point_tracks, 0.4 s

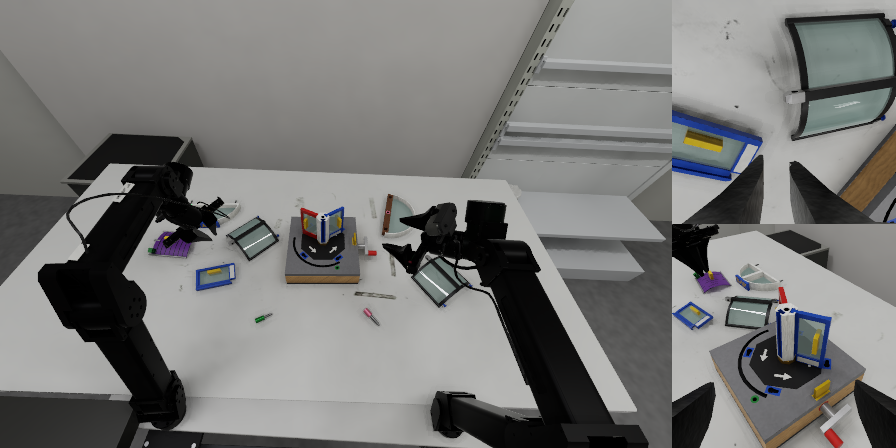R 136 22 620, -77 -16 61, 56 -61 55, 87. L -342 32 749, 18 48 86, 72 -66 22, 16. Camera 739, 3 -64 -77
0: (450.2, 244.4, 0.547)
1: (384.9, 249.1, 0.591)
2: (405.8, 219.3, 0.650)
10: (182.7, 213.3, 0.646)
11: (216.9, 231.3, 0.753)
12: (206.0, 240.1, 0.746)

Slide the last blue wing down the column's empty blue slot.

0: (450.2, 244.4, 0.547)
1: (384.8, 249.2, 0.591)
2: (405.9, 219.2, 0.650)
10: (175.2, 220.2, 0.635)
11: (209.8, 236.0, 0.745)
12: (201.8, 246.9, 0.733)
